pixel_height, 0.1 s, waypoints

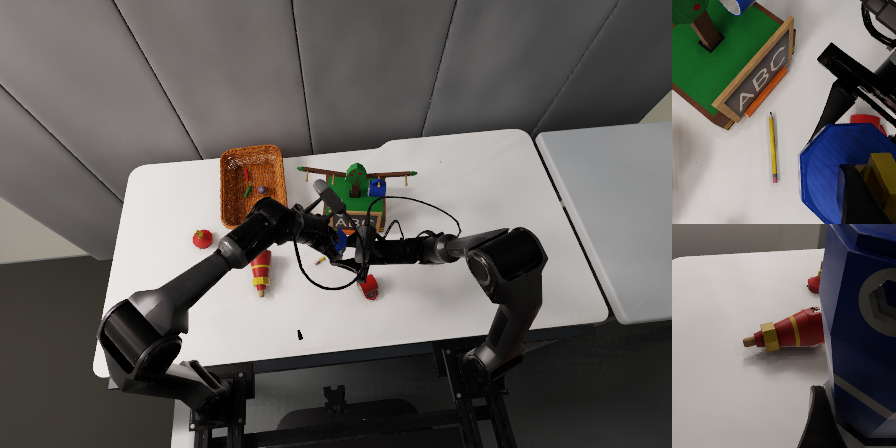R -10 834 359, -93 35 13, 14 0 99, 43. L -20 727 357, 42 86 30, 60 -1 -80, 14. Camera 982, -1 88 47, 100 1 0

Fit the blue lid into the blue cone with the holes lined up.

R337253148500500500487 L332235252499500501486
